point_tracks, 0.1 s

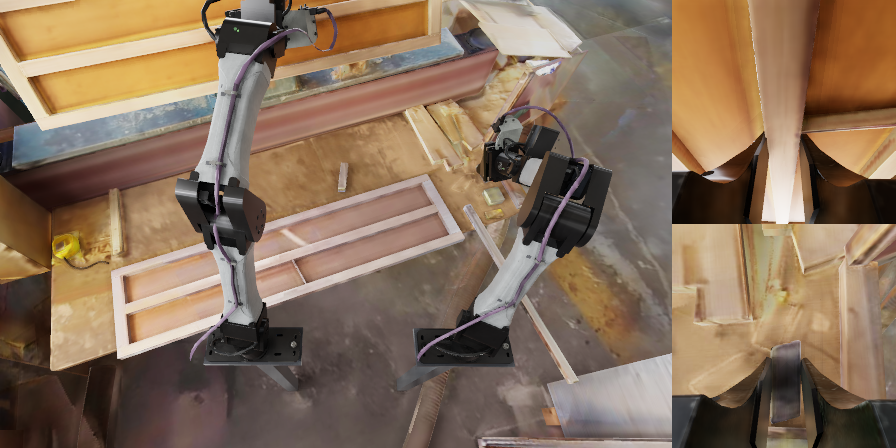R 409 -157 1017, -21 -38 90, 97 -22 14, 23. L -194 -377 716, -30 -53 79, 13 80 58, 24. Camera 856, 0 -48 -88
0: (512.0, 179.1, 0.910)
1: (477.0, 168.8, 1.015)
2: (491.1, 165.7, 1.020)
10: (242.1, 38.1, 0.620)
11: (239.5, 42.4, 0.729)
12: (232.9, 17.2, 0.703)

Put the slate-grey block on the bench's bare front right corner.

0: (509.0, 182.5, 0.925)
1: (477.7, 171.4, 1.031)
2: (484.1, 169.9, 1.034)
10: (242.1, 38.1, 0.621)
11: (237.8, 35.8, 0.722)
12: (234.8, 24.4, 0.710)
